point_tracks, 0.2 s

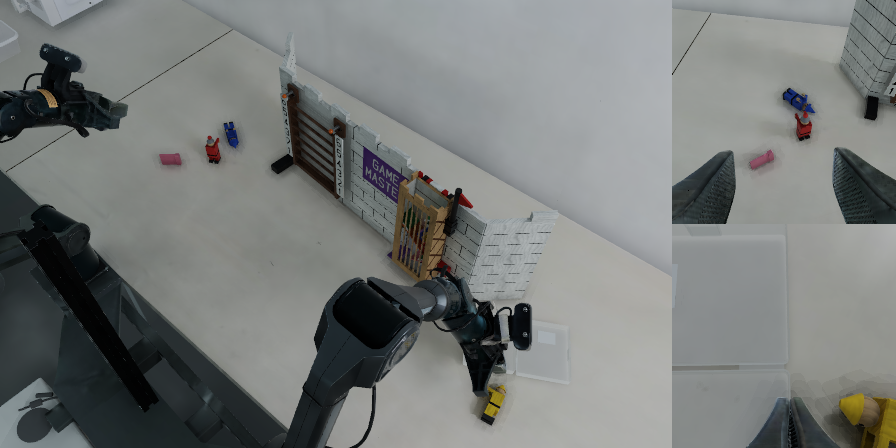R 280 245 1052, 51 61 61, -20 77 -60, 2. L -399 -209 1073, 39 -22 89, 88 37 -30, 55. Camera 1010, -1 -61 -79
0: (472.5, 331.9, 0.979)
1: (499.3, 361.0, 1.059)
2: (498.7, 372.7, 1.046)
10: (52.5, 107.9, 0.965)
11: (124.4, 111.4, 1.062)
12: (91.6, 97.9, 1.084)

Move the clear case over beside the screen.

0: (475.0, 333.7, 0.983)
1: (502.3, 363.4, 1.061)
2: (501.7, 374.0, 1.049)
10: (52.5, 107.8, 0.965)
11: (124.4, 111.4, 1.062)
12: (91.3, 97.8, 1.084)
